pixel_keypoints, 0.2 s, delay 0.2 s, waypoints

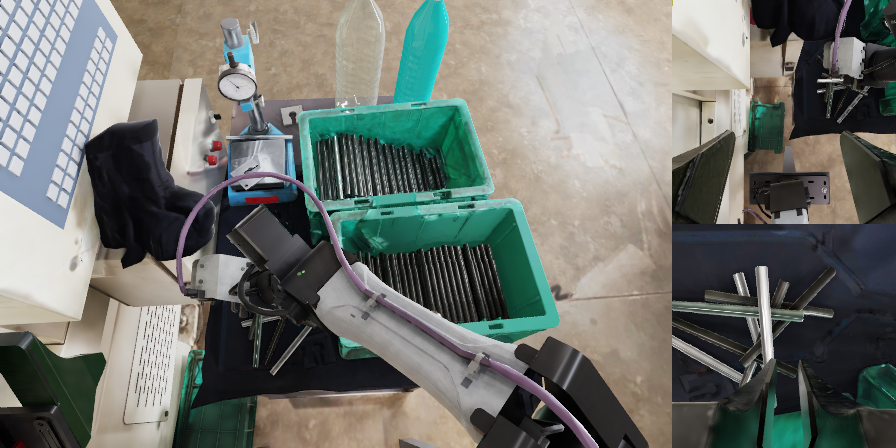R -100 112 636, -51 24 83, -1 -96 27, 18. L -246 115 318, -4 -47 88, 100 -4 2, 87. Camera 706, 0 -44 -90

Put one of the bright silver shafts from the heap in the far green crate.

R467594508433628500433598501 L102908499267703499140714498
